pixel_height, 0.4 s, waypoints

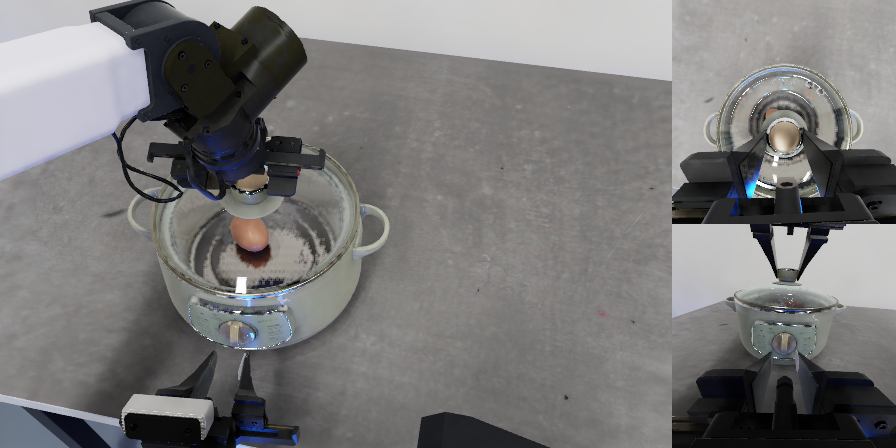R -110 541 250, 10 22 97, 99 -3 -9, 31. L -92 447 413, 4 92 39, 99 0 -11, 45. Camera 629, 0 78 63, 100 0 0

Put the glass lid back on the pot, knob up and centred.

R229361092504502501499 L250180185503499500525
